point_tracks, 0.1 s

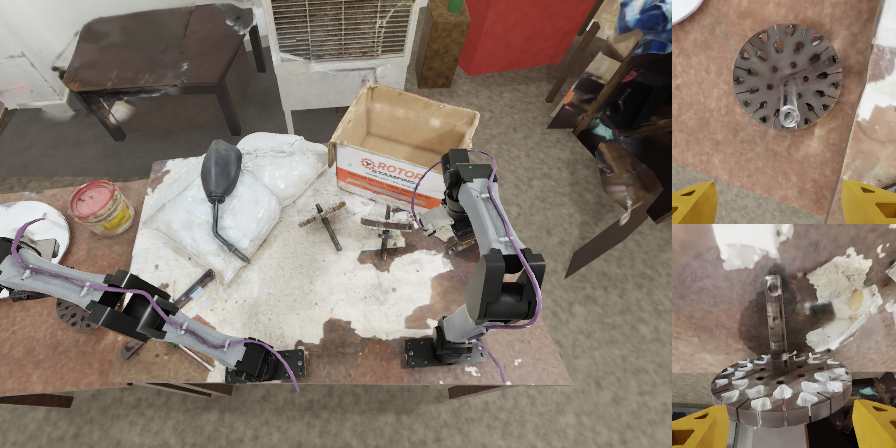R 325 0 923, 31 39 87, -25 -85 47, 57. L -655 146 821, -29 31 91, 93 -13 34, 56. Camera 976, -2 -49 -87
0: (460.0, 204.2, 0.819)
1: (466.7, 236.9, 0.906)
2: (454.4, 212.0, 0.941)
10: (27.9, 278.3, 0.712)
11: (73.1, 284.0, 0.834)
12: (33.7, 290.2, 0.808)

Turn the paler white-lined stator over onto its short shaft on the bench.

0: (459.8, 210.2, 0.843)
1: (467.2, 241.8, 0.927)
2: (454.7, 217.9, 0.964)
10: (28.6, 279.1, 0.713)
11: (74.4, 285.3, 0.835)
12: (35.6, 291.5, 0.810)
